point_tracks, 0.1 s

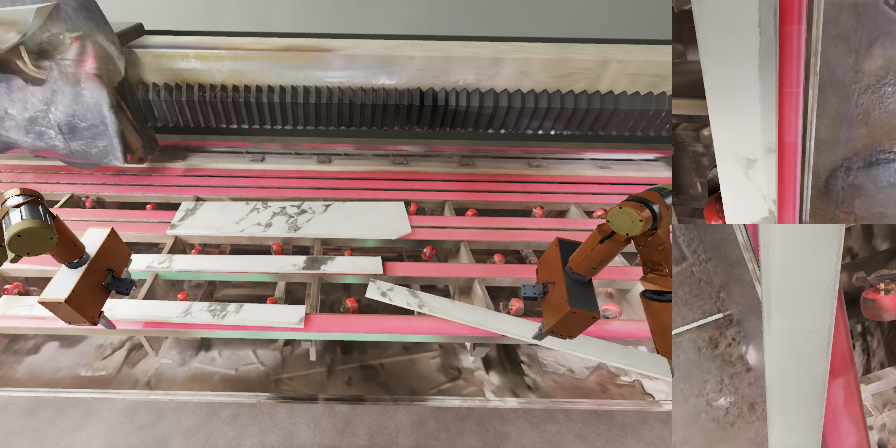R 407 183 647, 2 67 74, 31 -71 64, 84. L -442 163 655, -2 67 74, -1 74 -67, 84. Base. Camera 651, 1 -74 -67
0: (567.5, 282.7, 0.559)
1: (539.5, 338.6, 0.614)
2: (534.9, 293.1, 0.680)
10: (87.8, 270.5, 0.566)
11: (107.7, 328.0, 0.620)
12: (131.4, 281.9, 0.690)
base: (0.000, 0.000, 0.000)

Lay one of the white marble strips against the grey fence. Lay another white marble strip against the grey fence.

0: (567.7, 282.7, 0.559)
1: (539.5, 338.6, 0.614)
2: (535.1, 293.1, 0.680)
base: (0.010, -0.001, -0.002)
